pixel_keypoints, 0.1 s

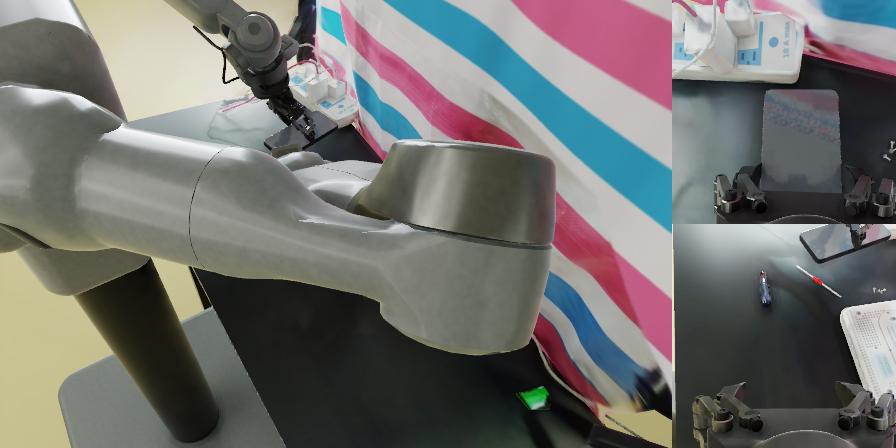R -89 1 942, -17 13 98, 95 -25 20, 88. L -80 -206 1217, 25 41 88, 69 56 -46, 78. Camera 867, 0 -64 -77

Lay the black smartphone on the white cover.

R456485500418512499480488501 L456329482482386491464368476
